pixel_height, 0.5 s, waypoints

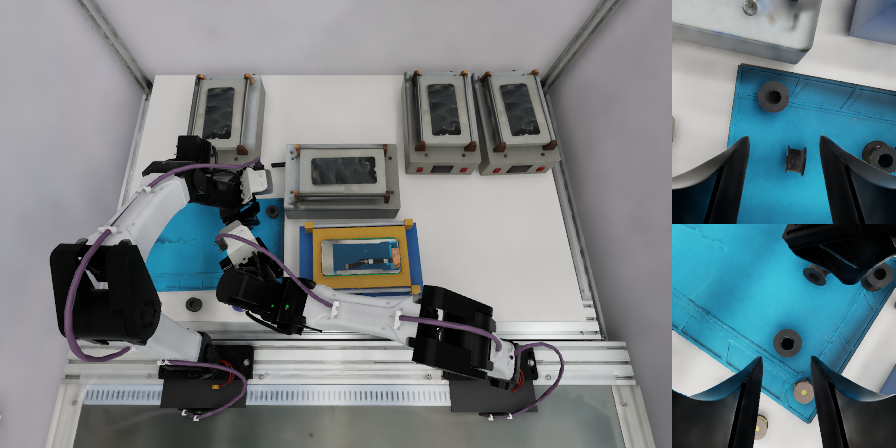R -187 761 185, -49 55 67, 81 0 59, 38. L -191 775 313, 65 75 13, 22 -2 -98, 54. Camera 844, 0 94 34, 100 0 0

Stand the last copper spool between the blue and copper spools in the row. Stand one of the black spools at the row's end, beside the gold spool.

R252264069499497499501 L259205068503503494501
